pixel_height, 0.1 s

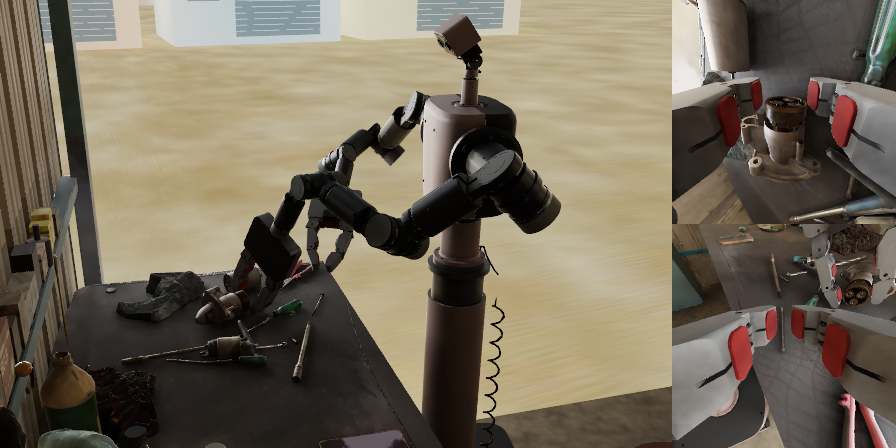R -39 766 1759, -18 55 -81, -98 0 22, 25. L -233 823 1682, -37 85 38, 60 53 -60, 64. Base. Camera 856, 0 34 94, 100 0 0

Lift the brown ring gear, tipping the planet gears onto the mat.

R322267090500500500506 L247299032500500501499 B500500500
